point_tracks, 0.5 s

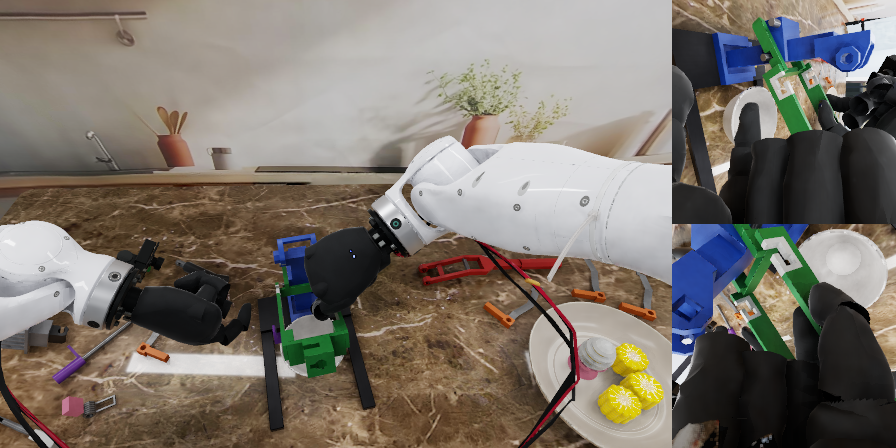R -4 115 559, 1 81 59, 98 -11 14, 3, tips 16 -142 191, 20 -146 178, -25 -133 94, -8 -135 88, 8 -125 80. L -159 112 575, 22 10 97, 94 23 -24, 41, tips -17 123 202, -4 171 195, -23 131 94, -13 128 84, 4 124 76. Camera 625, 0 -69 -73
0: (331.6, 238.2, 0.489)
1: (325.2, 304.7, 0.558)
2: (340.8, 302.5, 0.561)
3: (0.016, -0.142, 0.191)
4: (0.020, -0.146, 0.178)
5: (-0.025, -0.133, 0.094)
6: (-0.008, -0.135, 0.088)
7: (0.008, -0.125, 0.080)
10: (179.1, 308.1, 0.458)
11: (246.9, 305.1, 0.567)
12: (210.7, 293.8, 0.582)
13: (-0.017, 0.123, 0.202)
14: (-0.004, 0.171, 0.195)
15: (-0.023, 0.131, 0.094)
16: (-0.013, 0.128, 0.084)
17: (0.004, 0.124, 0.076)

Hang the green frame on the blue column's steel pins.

0: (333.9, 248.7, 0.487)
1: (327.0, 310.1, 0.562)
2: (340.6, 308.3, 0.565)
3: (0.015, -0.142, 0.192)
4: (0.020, -0.146, 0.179)
10: (179.1, 308.0, 0.458)
11: (247.7, 305.3, 0.567)
12: (210.0, 293.6, 0.582)
